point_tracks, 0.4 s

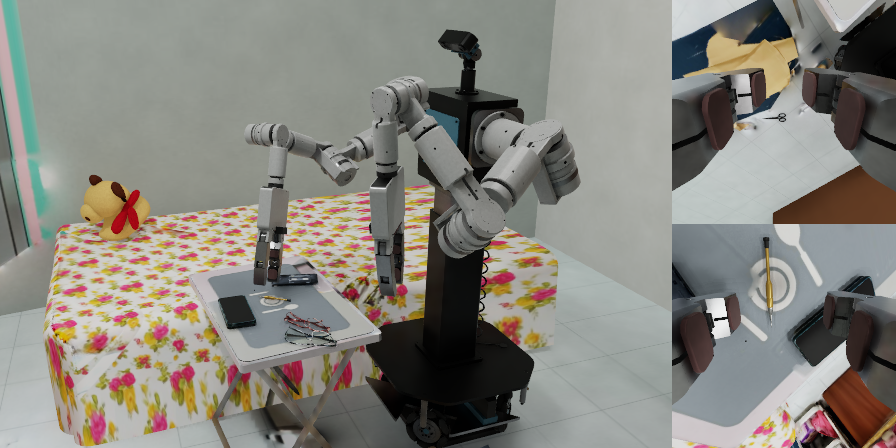R -210 171 1921, -9 100 0, -28 -2 -96, 101. L 135 149 1514, 7 92 39, 36 -39 85, 51. Camera 881, 0 -94 -34
0: (270.7, 241.0, 1.920)
1: (274.5, 279.0, 1.979)
2: (259.0, 281.4, 1.863)
10: (390.3, 240.6, 1.467)
11: (396.4, 279.1, 1.544)
12: (388.1, 293.1, 1.484)

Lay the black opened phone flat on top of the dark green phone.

0: (270.7, 239.4, 1.919)
1: (274.5, 277.5, 1.977)
2: (259.0, 279.8, 1.861)
10: (390.3, 240.6, 1.467)
11: (396.4, 279.1, 1.544)
12: (388.1, 293.0, 1.484)
